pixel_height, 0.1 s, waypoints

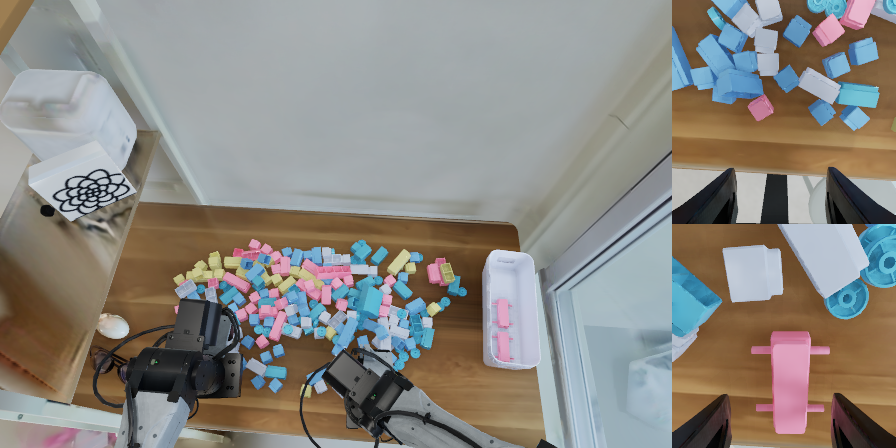R 54 894 85, -3 100 7, 100 3 -1, 55. L -213 795 129, 0 99 15, 100 0 1, 50. Camera 924, -1 88 47, 100 2 0

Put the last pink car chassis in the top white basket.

R374409019501502496501 L214375137501502499501
